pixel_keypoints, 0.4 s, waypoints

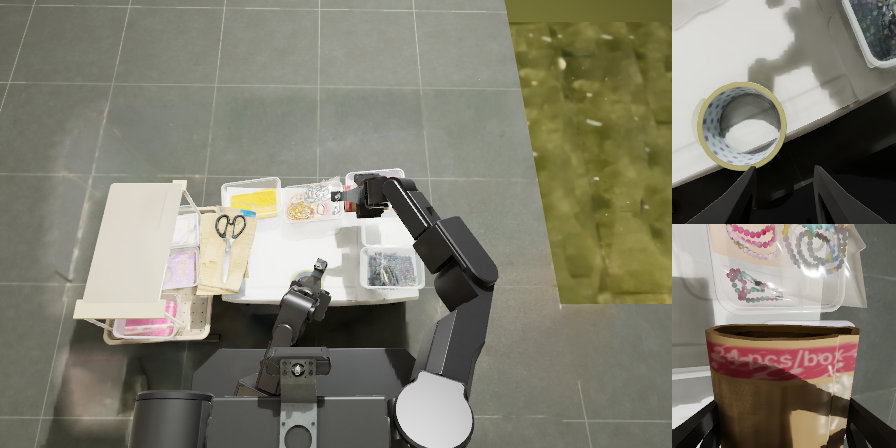R 72 -73 1318, -20 3 98, -6 -100 1, 71. L -53 180 1209, 18 -2 98, 91 38 -16, 35. Camera 1311, 1 -38 -92

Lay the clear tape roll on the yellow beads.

R554429536543454535541411531 L469619520491615518469601518
